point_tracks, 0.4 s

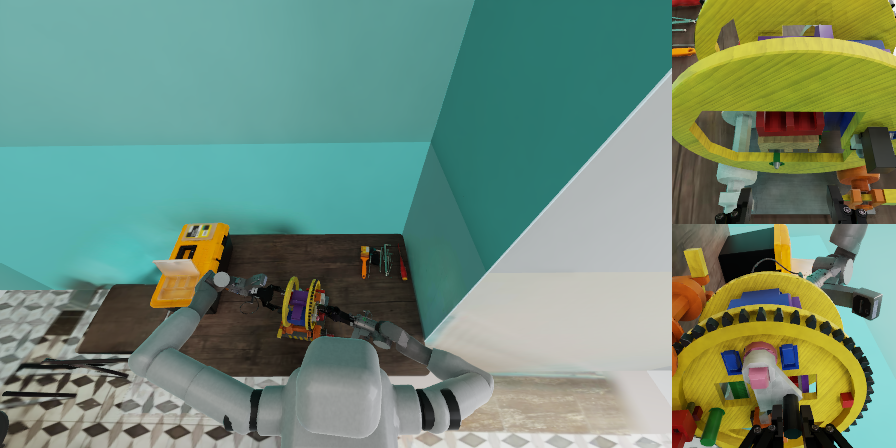R -54 343 1023, -92 -28 27, 0 -70 -71, 14. L -239 324 1088, 81 42 41, -10 79 -60, 63. Camera 1192, -1 -64 -77
0: (350.4, 320.4, 0.990)
1: (322.8, 310.9, 1.035)
2: (322.5, 307.0, 1.010)
10: (254.0, 290.9, 1.038)
11: (278.1, 309.1, 1.063)
12: (282.6, 290.4, 1.113)

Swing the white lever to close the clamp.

0: (350.3, 319.2, 0.988)
1: (322.4, 309.6, 1.029)
2: (322.4, 306.8, 1.016)
10: (254.0, 290.9, 1.038)
11: (278.1, 309.0, 1.063)
12: (282.6, 290.4, 1.113)
